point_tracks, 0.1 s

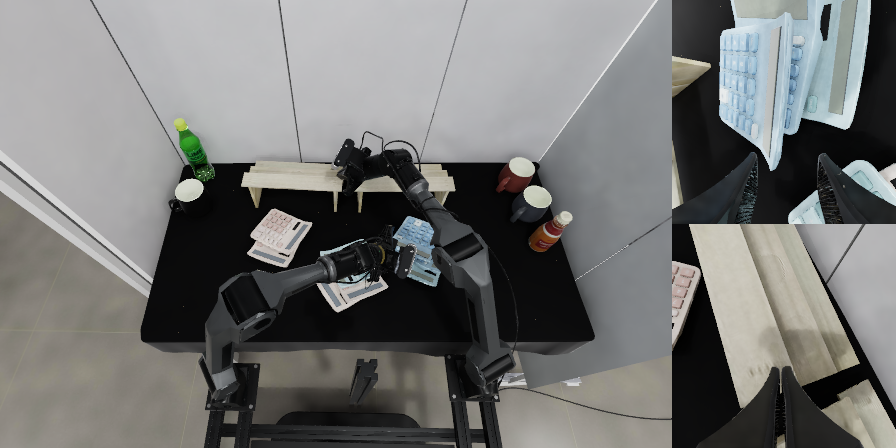R 16 -139 1034, -57 3 82, 39 -87 31, 0. L 147 74 976, 44 1 90, -26 96 12, 36. Camera 985, -1 -50 -87
0: (369.0, 168.1, 0.936)
1: (340.2, 177.8, 1.031)
2: (343.0, 171.9, 1.037)
10: (375.6, 254.8, 0.868)
11: (388.1, 261.8, 0.979)
12: (394.1, 241.8, 0.972)

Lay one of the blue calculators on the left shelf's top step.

10: (382.3, 255.1, 0.872)
11: (393.7, 261.7, 0.983)
12: (400.6, 242.6, 0.976)
